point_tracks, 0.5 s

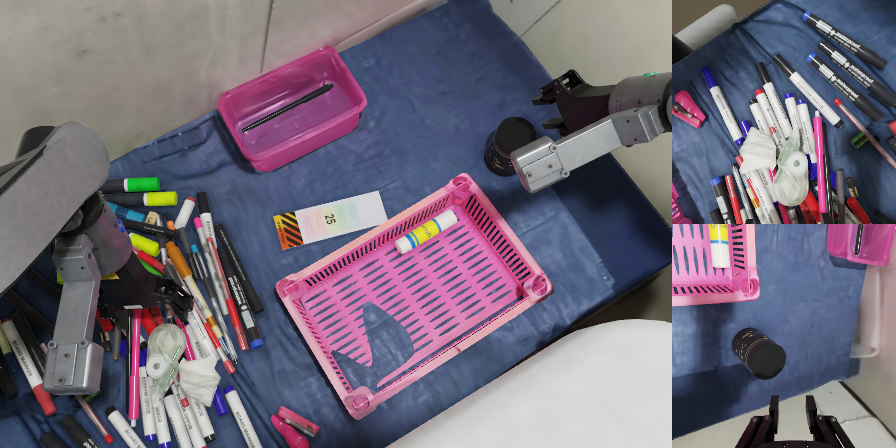R 261 -138 833, -28 -13 95, -44 -86 -24, 25. L -218 108 802, 11 55 83, -99 7 8, 65. Camera 900, 0 -35 -94
0: (614.5, 107.8, 0.719)
1: (555.5, 127.7, 0.839)
2: (542.2, 94.9, 0.828)
10: (112.7, 263.7, 0.703)
11: (116.8, 317.3, 0.806)
12: (186.4, 313.0, 0.799)

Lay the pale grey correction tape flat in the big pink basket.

0: (614.5, 107.8, 0.719)
1: (555.3, 127.2, 0.839)
2: (542.3, 95.2, 0.828)
10: (108.5, 264.6, 0.704)
11: (114.1, 318.0, 0.806)
12: (177.8, 314.8, 0.800)
